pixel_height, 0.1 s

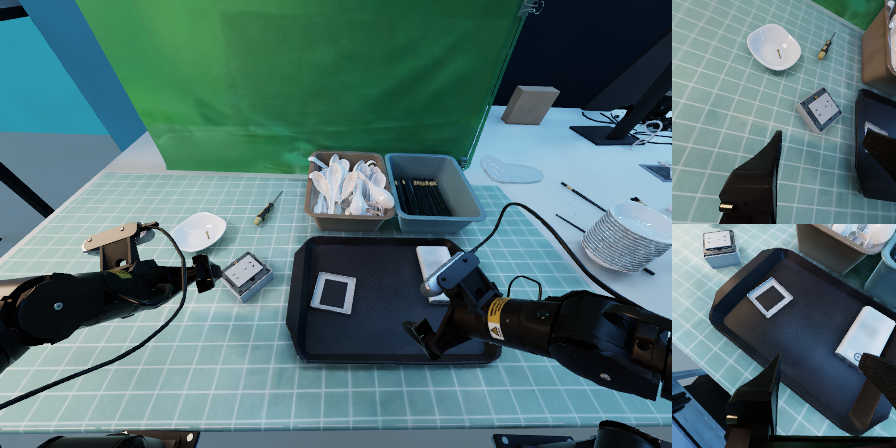R 171 405 185, -32 81 48, 80 -4 60, 100. L -251 383 220, 6 80 60, 95 -24 23, 100. Camera 521, 2 73 68, 100 -2 0

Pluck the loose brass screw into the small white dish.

R410303114499493498500 L191277134490495496500
